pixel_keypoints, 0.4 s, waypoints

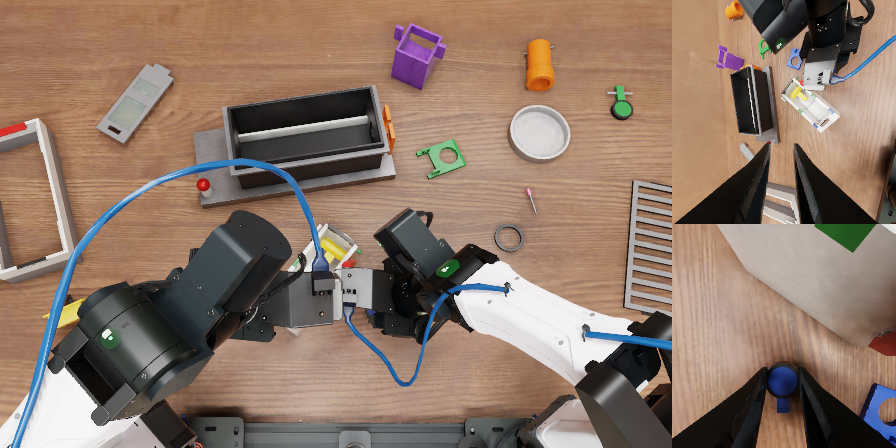R 58 123 880, -38 30 87, 4 -94 34, 33. L -71 46 666, 26 -20 95, 2 98 21, 24. Camera 895, 1 -31 -95

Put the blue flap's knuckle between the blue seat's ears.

R604524466554565473555546462 L389615500437591500435533500
